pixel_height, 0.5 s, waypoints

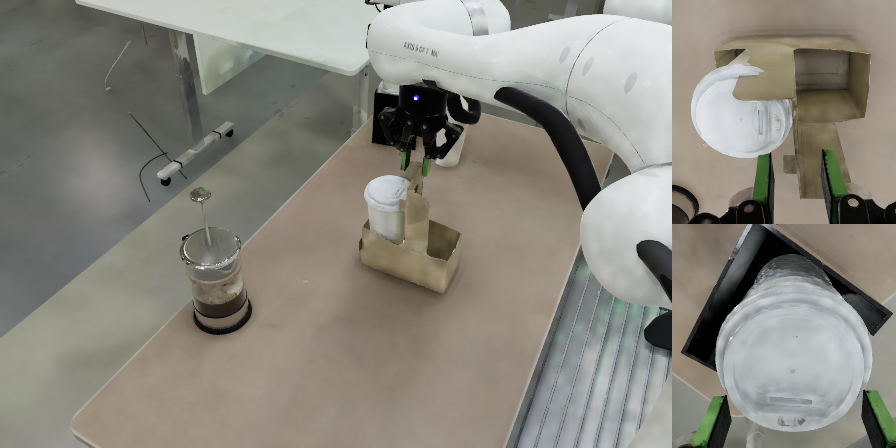R 142 643 1316, 0 100 0, -94 0 -34, 80. L 135 582 818, 0 100 2, 89 1 -45, 33. Camera 824, 0 66 75, 100 0 0

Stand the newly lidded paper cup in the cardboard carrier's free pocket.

R416062211500500500495 L433146248522486503549
